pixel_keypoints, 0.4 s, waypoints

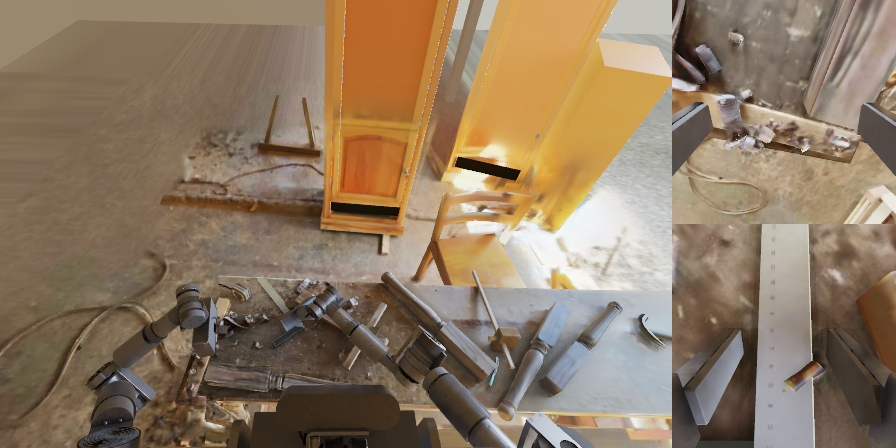R -174 346 1308, -36 27 89, 77 -45 45, 45. L -392 385 1104, -2 69 72, 19 72 -67, 76. Camera 1211, 3 -69 -73

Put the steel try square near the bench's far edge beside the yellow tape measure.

R464632494450640496461627493 L370651501379699501380657501
